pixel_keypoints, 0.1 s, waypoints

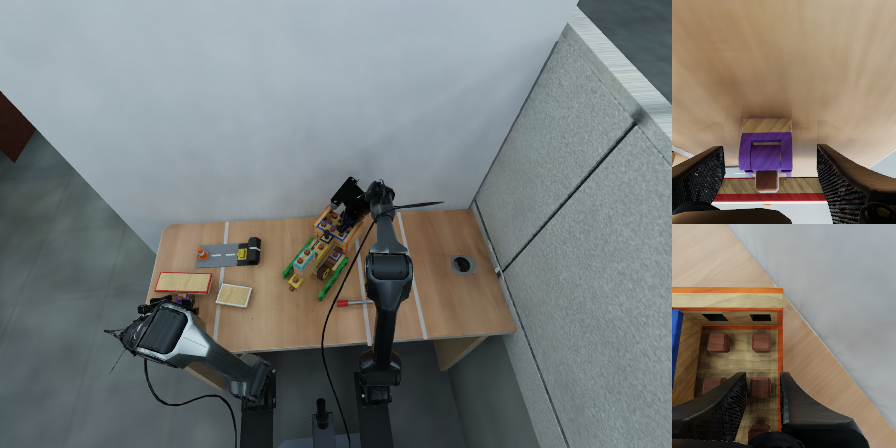R 27 -19 1121, -41 26 87, 55 -69 47, 25. L -463 228 1046, 3 -19 98, -100 -3 3, 66. Camera 1026, 0 -56 -83

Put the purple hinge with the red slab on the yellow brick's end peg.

R526474500507495505510488495 L324641499337613498353614499
